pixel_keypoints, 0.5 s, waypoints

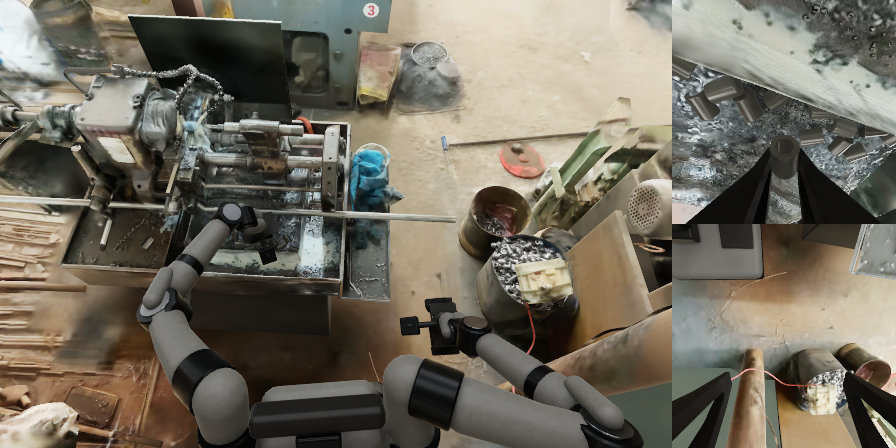R 255 271 1077, -7 36 93, -6 -93 36, 89. L -229 35 1256, -12 30 95, -93 31 -21, 19. Camera 1223, 0 -47 -88

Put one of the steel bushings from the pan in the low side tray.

R613646500601687501595627499 L439500422437520431444517428
